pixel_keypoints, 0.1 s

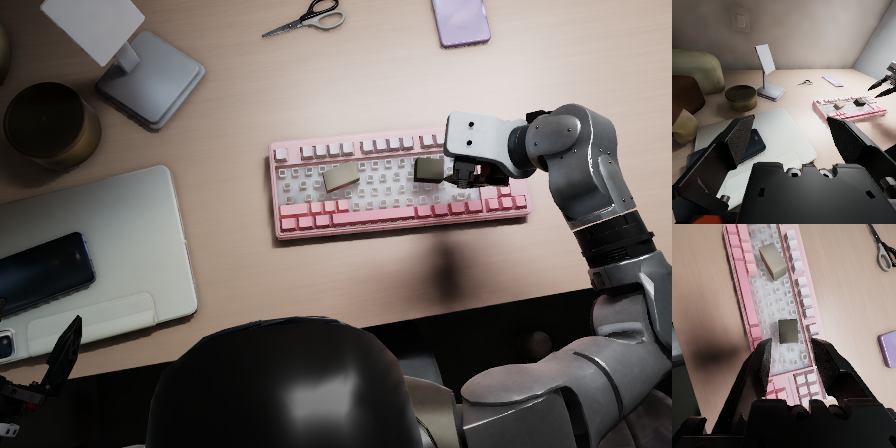R 147 -79 668, -53 2 85, 13 -99 11, 42. L -303 93 530, 25 -86 45, 97 20 -15, 82. Camera 735, 0 -22 -98

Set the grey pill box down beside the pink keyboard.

R681378524607439523609375523
